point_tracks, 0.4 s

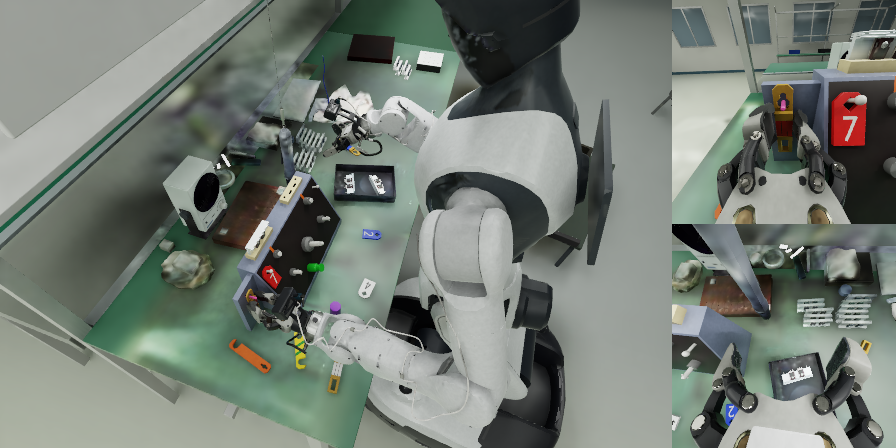R -26 -261 1207, -80 20 56, 25 -74 62, 120. L -204 194 930, -93 -35 12, 35 -74 58, 24. Camera 995, 0 -62 -79
0: (359.1, 130.8, 1.140)
1: (322.2, 157.0, 1.163)
2: (333.6, 130.9, 1.251)
10: (298.6, 319.8, 0.916)
11: (258.6, 294.2, 0.943)
12: (250.2, 309.3, 0.917)

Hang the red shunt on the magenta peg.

10: (296.9, 319.4, 0.918)
11: (254.8, 298.0, 0.938)
12: (251.0, 304.8, 0.927)
